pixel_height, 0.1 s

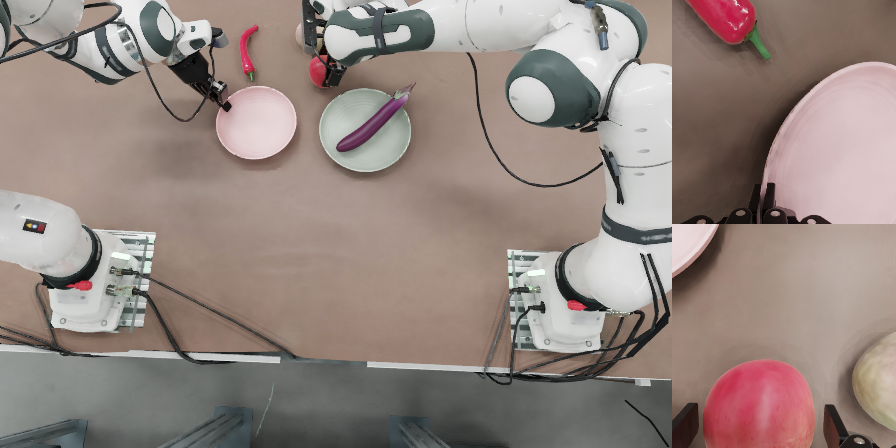R -25 1025 688, -31 95 -3, -8 0 100, 88. L -270 1030 591, 40 89 -23, 75 -46 -47, 6. Camera 1064, 0 96 27, 100 -1 0

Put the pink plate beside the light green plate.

R324071038500500500501 L225108026499503502494
